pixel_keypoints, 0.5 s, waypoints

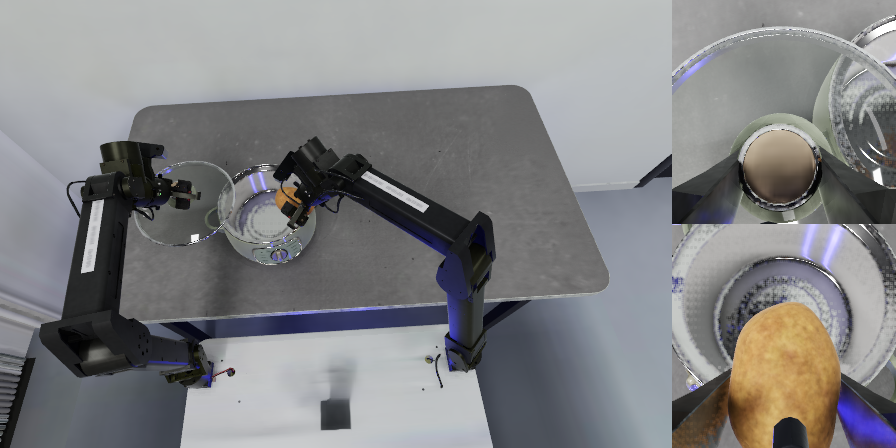R -96 -49 861, -51 18 84, 44 -78 44, 58. L -359 -71 845, 10 -9 99, 99 14 -9, 44. Camera 929, -2 -48 -88

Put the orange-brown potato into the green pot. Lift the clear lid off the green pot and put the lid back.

R457441518434464532444448510 L305457499342457501334456497
